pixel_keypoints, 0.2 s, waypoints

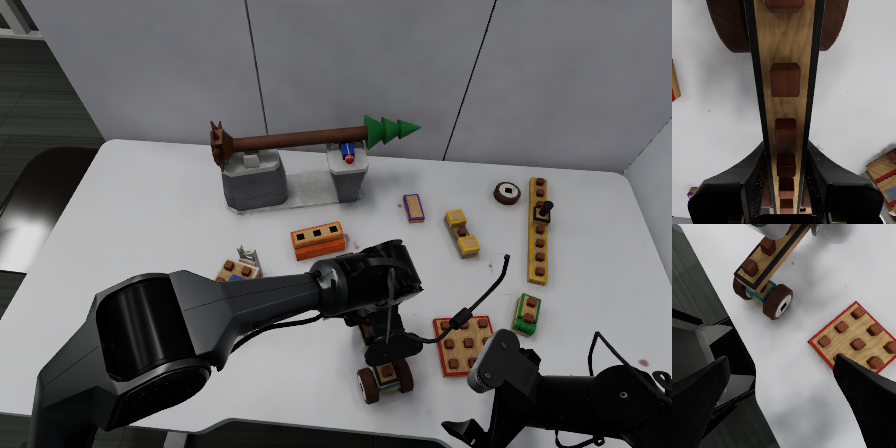R 183 236 577, -47 28 84, 59 -60 54, 99. L 43 139 678, -9 37 92, -96 22 -18, 31. Camera 697, 0 -57 -82

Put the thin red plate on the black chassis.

R709764500612812498650703502 L540604502521630506533626498
